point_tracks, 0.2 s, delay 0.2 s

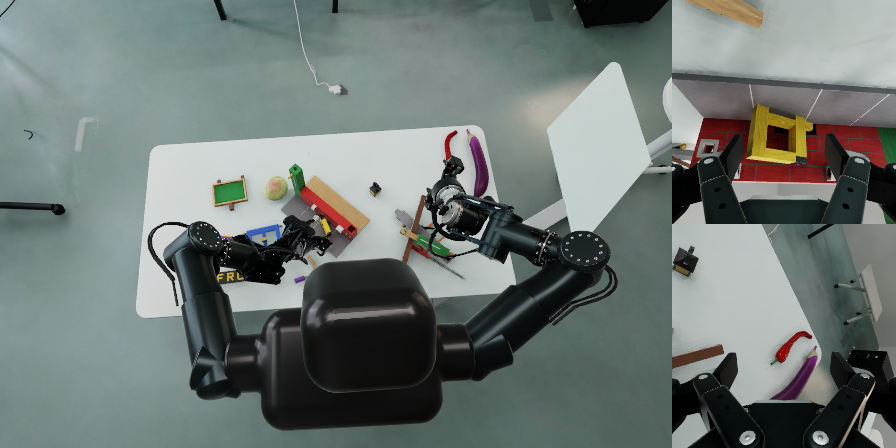R 285 -135 1086, 4 -45 89, 41 -80 -43, 87. L -52 16 1222, 43 -31 85, -81 -55 21, 75. Camera 1214, -1 -31 -95
0: (447.0, 192.1, 0.979)
1: (428.1, 191.8, 1.109)
2: (448.3, 158.8, 1.063)
10: (300.2, 242.7, 1.121)
11: (307.7, 220.9, 1.232)
12: (331.7, 237.5, 1.212)

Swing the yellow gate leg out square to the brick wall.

0: (447.0, 192.0, 0.979)
1: (428.2, 191.8, 1.109)
2: (448.3, 158.8, 1.062)
10: (306.7, 245.9, 1.127)
11: (308.5, 223.7, 1.239)
12: (335.5, 236.2, 1.223)
